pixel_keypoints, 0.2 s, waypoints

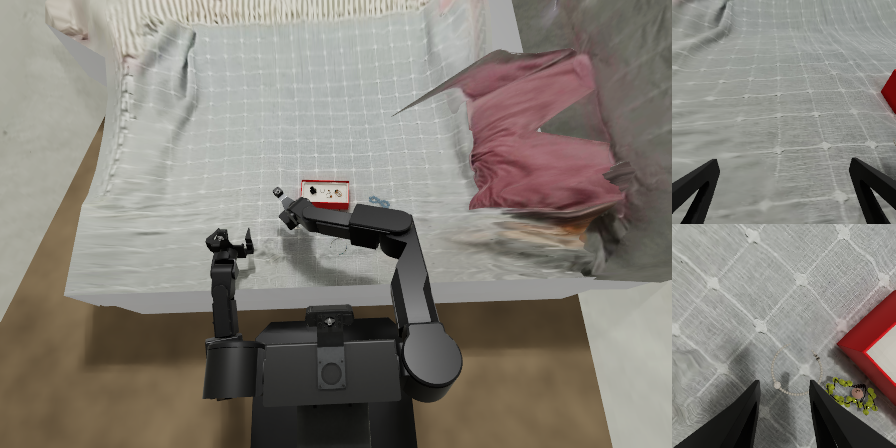R -155 -27 1266, -27 10 96, 71 -65 27, 38. L -349 26 1212, -2 -74 67, 100 -1 2, 99. Camera 1235, 1 -38 -93

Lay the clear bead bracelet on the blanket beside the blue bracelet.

R460486507448503506463484508 L392554500416511500381511500
